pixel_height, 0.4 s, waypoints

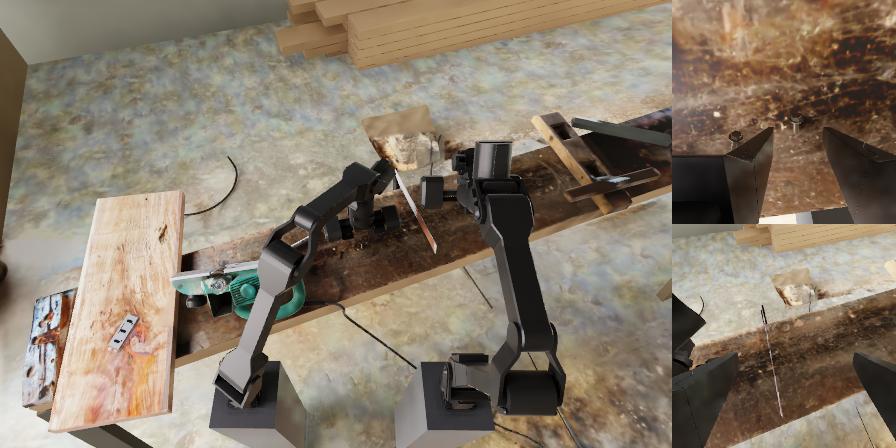R 237 670 535, -1 66 75, 100 1 0, 86. L 41 906 556, 2 100 2, 98 -3 19, 37. Camera 947, -2 83 55, 100 3 0

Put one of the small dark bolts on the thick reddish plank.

R459186277500500500501 L362238041500499500495
